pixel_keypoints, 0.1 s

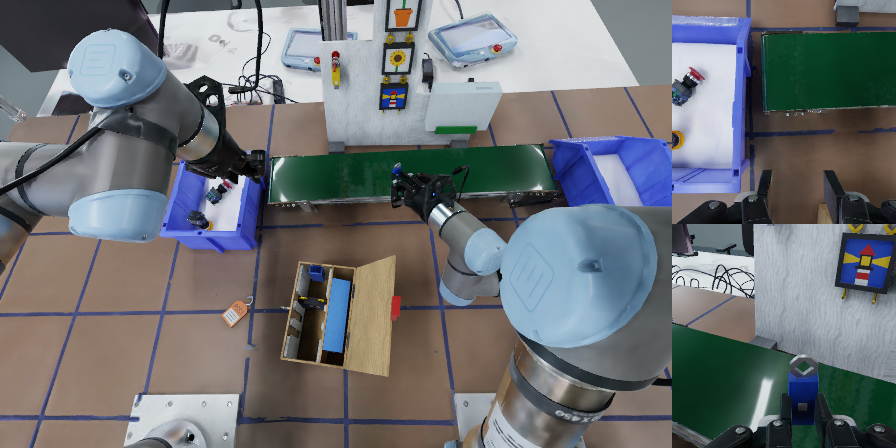R 159 -119 782, -38 -57 73, 90 -42 13, 19. L -174 -90 594, 12 18 98, 99 -3 -11, 40. Camera 814, -6 -41 -91

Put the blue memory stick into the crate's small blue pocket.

R583428447537414436544403440 L451341530477388529451403513
